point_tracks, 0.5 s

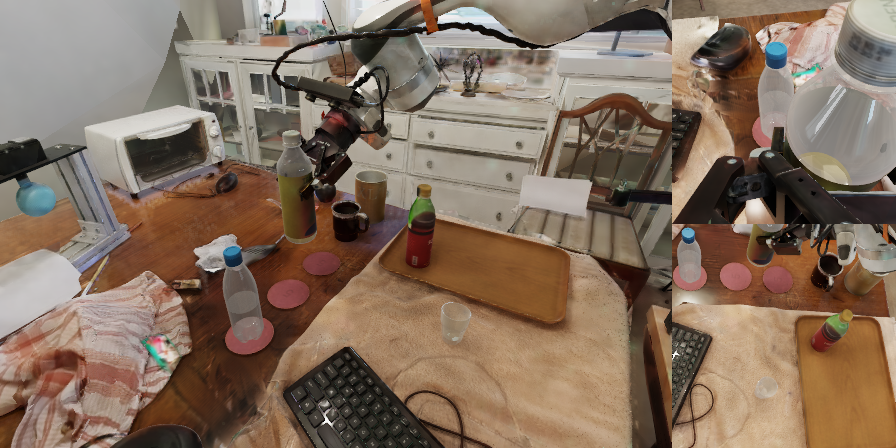R -80 -68 660, -60 78 -18, -68 -39 62, 63. Camera 532, -2 -85 -53
0: (332.0, 139.5, 0.681)
1: (307.1, 194.9, 0.634)
2: (279.7, 180.3, 0.685)

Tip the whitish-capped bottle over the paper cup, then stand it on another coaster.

0: (316.9, 176.7, 0.691)
1: (284.9, 229.3, 0.655)
2: (271.1, 220.4, 0.682)
